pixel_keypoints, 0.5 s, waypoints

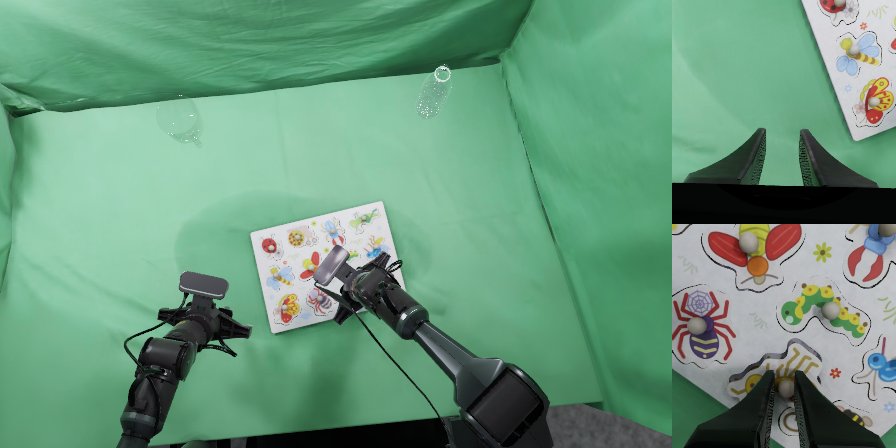R 41 127 1001, -11 9 99, 60 -79 13, 11. L -225 165 919, 6 -9 99, 98 20 -4, 28. Camera 1037, 0 -19 -98

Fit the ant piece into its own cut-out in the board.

R534597508518596507524584505 L361659500396635500369626500
